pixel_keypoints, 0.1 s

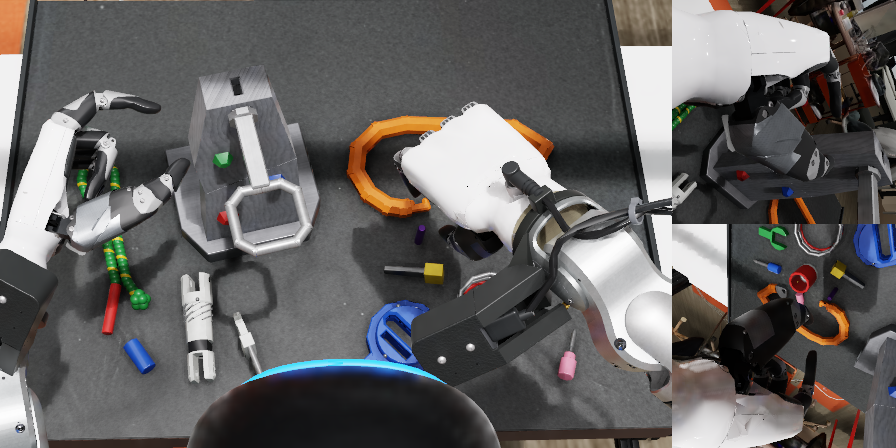R 77 -11 771, -14 25 96, -58 -81 13, 32, tips 5 77 183, -5 126 180, -14 82 116, -32 84 115, -51 89 116. L -132 -67 724, 88 -43 22, 47 86 -19, 42, tips -2 -68 185, -12 -128 180, -21 -81 116, -38 -83 114, -56 -87 113. Camera 861, 3 -42 -91

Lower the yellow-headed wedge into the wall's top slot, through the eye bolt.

R651423536620533528595457531t500500500i500499500m500500500 L180468500345417500312322499t500500500i500500500
